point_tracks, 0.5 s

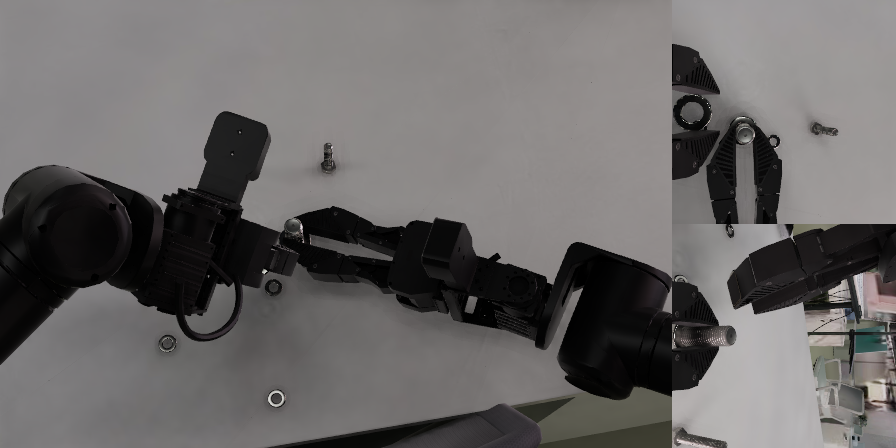R -39 14 1050, -90 -21 39, 34 -89 31, 19. L -82 28 1005, 11 6 99, 93 34 -12, 35. Camera 1033, 0 -33 -94
0: (401.8, 262.0, 1.004)
1: (294.5, 253.1, 1.044)
2: (307.2, 221.2, 1.056)
10: (233.3, 245.7, 0.886)
11: (282.0, 259.3, 1.002)
12: (233.5, 241.1, 1.008)

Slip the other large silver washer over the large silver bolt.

0: (401.7, 262.0, 1.004)
1: (297.5, 245.2, 1.047)
2: (304.0, 228.9, 1.053)
10: (253.5, 255.3, 0.870)
11: (301.8, 260.6, 0.985)
12: (258.3, 242.6, 0.992)
